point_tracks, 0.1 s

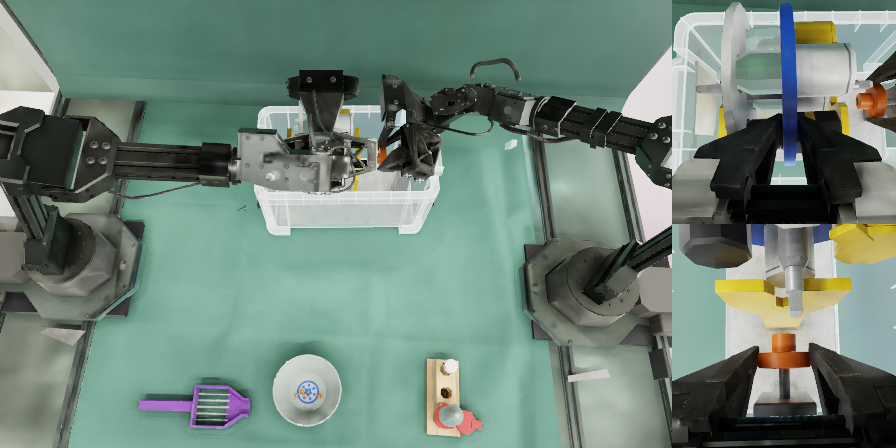R 82 -121 908, -61 32 72, -3 -92 39, 38. L -17 -125 808, 0 -31 95, 100 -1 0, 9. Camera 924, 1 -40 -92
0: (431.7, 125.4, 0.821)
1: (382.8, 170.8, 0.897)
2: (380.7, 142.7, 0.919)
10: (324.0, 160.5, 0.694)
11: (334.6, 145.8, 0.808)
12: (316.5, 146.1, 0.808)

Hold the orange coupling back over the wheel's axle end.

0: (434.0, 125.8, 0.824)
1: (385.1, 162.2, 0.908)
2: (384.4, 152.6, 0.916)
10: (323.3, 167.1, 0.702)
11: (330.7, 151.7, 0.816)
12: (318.3, 151.7, 0.815)
